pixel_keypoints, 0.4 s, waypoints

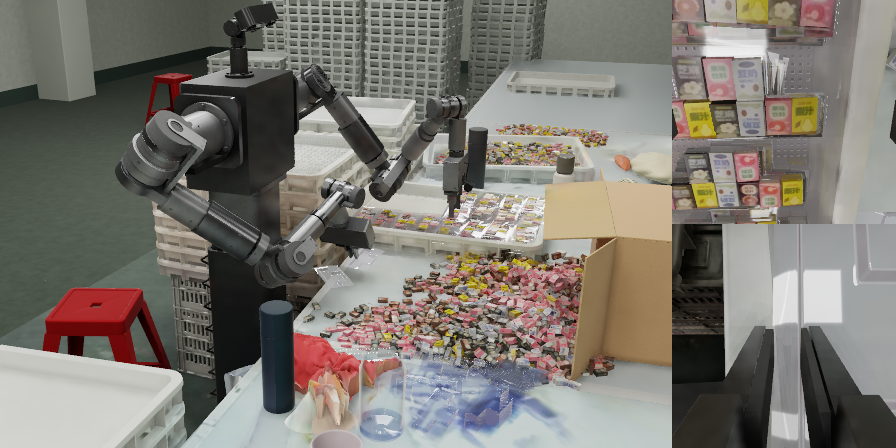R 50 86 2195, 22 59 78, 92 14 -37, 10. L 343 -44 2223, 1 95 31, -33 30 -89, 80. Camera 857, 0 -94 -34

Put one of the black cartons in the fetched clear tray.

R509498494509532496526536492 L619417500614485500621470500
